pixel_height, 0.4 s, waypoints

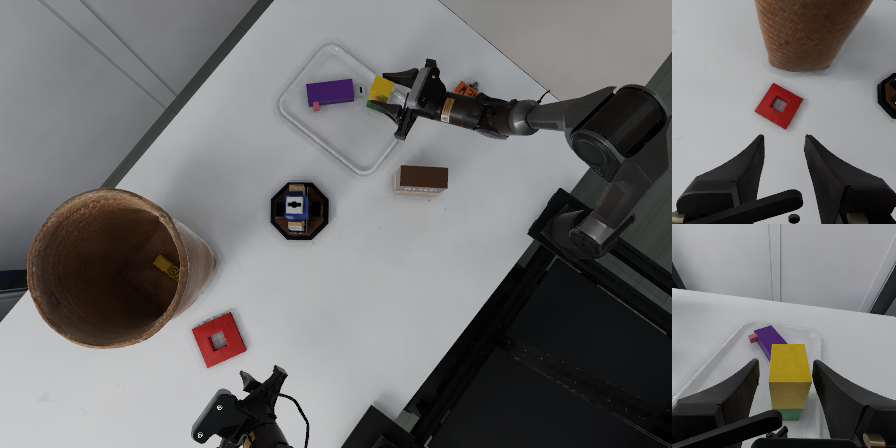R 96 852 330, -86 36 37, 40 0 92, 56. L -168 765 -224, -46 82 34, 60 1 80, 42. Camera 938, 0 100 7, 100 0 0

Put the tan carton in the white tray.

R450097118498485487510 L238386173500500500501
